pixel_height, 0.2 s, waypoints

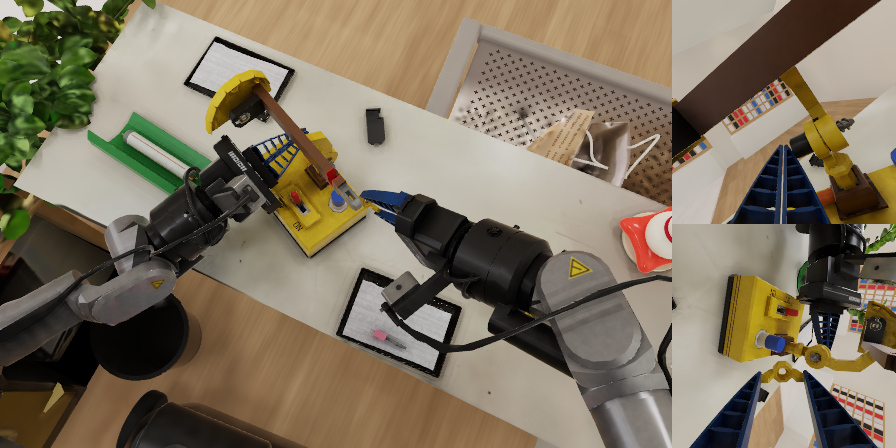R 54 636 218, -67 53 52, -47 -85 25, 41. L -51 635 319, 78 -18 60, 60 50 -63, 1. Camera 758, 0 96 29, 100 0 0

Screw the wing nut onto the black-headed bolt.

R361195125517516536459 L299136122500500500501
